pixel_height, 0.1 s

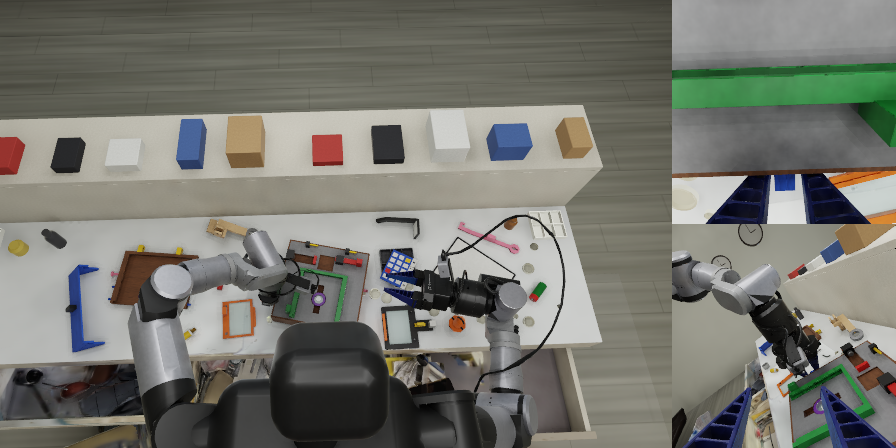R 139 1105 354, -97 -3 23, 18 54 82, 55. L -172 1306 384, 0 100 -1, -19 -1 -98, 25. Camera 1341, 1 91 42, 100 -1 0

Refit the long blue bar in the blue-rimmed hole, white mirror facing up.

R389282236500500500501 L273289064500500500499
